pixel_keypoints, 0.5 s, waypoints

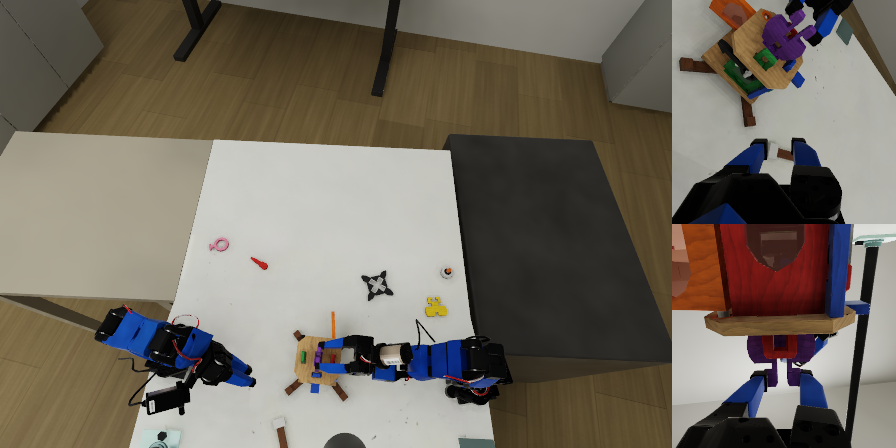R -22 242 645, -99 -12 -1, -10 86 -50, 28. L -158 268 622, 69 52 50, 39 32 -86, 23. Camera 824, 2 -47 -88

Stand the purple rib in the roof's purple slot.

R553706497491668509486721497 L358703497420750501412724506
